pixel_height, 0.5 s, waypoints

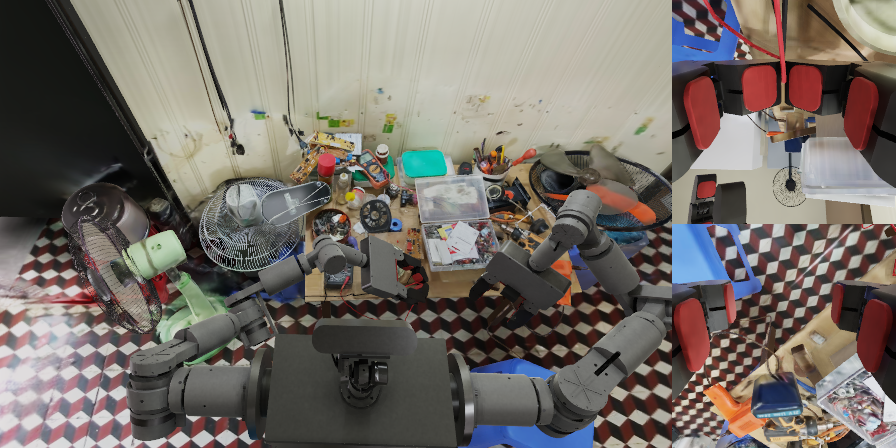R 467 1176 425, -2 100 0, -74 -2 68, 106. L 300 1307 550, 76 65 0, 3 -4 100, 2. Camera 1333, -1 85 52, 100 1 0

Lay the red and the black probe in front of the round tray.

R495308157 L425286027500500500498
